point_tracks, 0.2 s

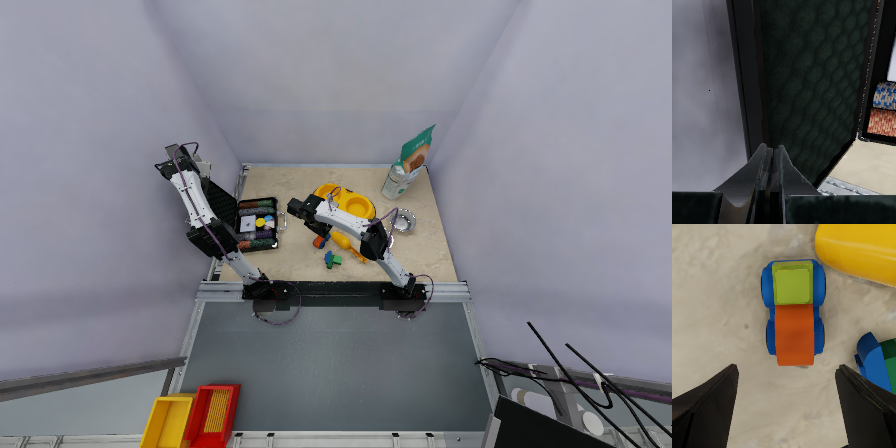R -76 29 942, 18 15 97, 82 53 -23, 62. L -554 -92 838, -37 20 91, 93 9 36, 0. Camera 959, 0 -48 -88
0: (311.5, 227.0, 0.825)
1: (312.3, 225.6, 0.952)
2: (326.6, 235.3, 0.932)
10: (192.9, 191.3, 0.729)
11: (203.3, 201.7, 0.842)
12: (197.6, 201.1, 0.835)

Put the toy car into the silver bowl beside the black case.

0: (313.0, 228.7, 0.852)
1: (312.6, 230.1, 0.978)
2: (326.7, 238.8, 0.957)
10: (192.0, 191.0, 0.723)
11: (202.4, 200.8, 0.836)
12: (196.6, 200.2, 0.828)
